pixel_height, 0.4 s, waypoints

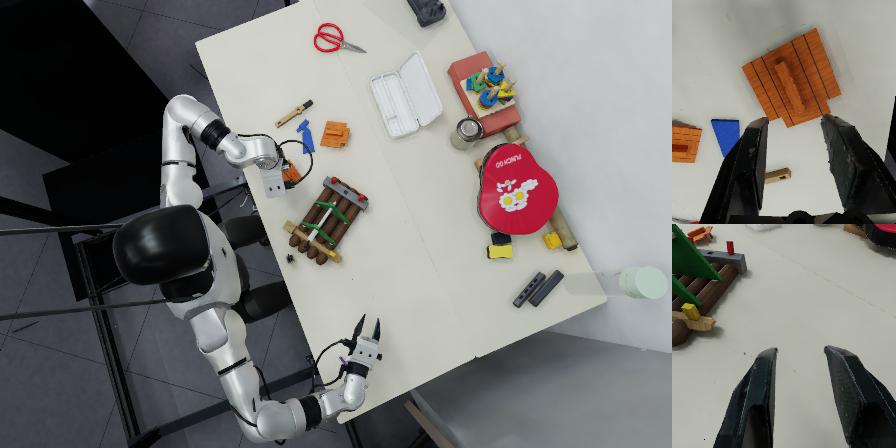R 83 920 -63, 29 37 88, 95 0 -31, 29. L -153 949 326, 3 100 7, -98 5 -17, 34. Camera 1040, 0 98 19, 100 0 0

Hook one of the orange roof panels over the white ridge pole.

R370321121500500500501 L278165084497454503499
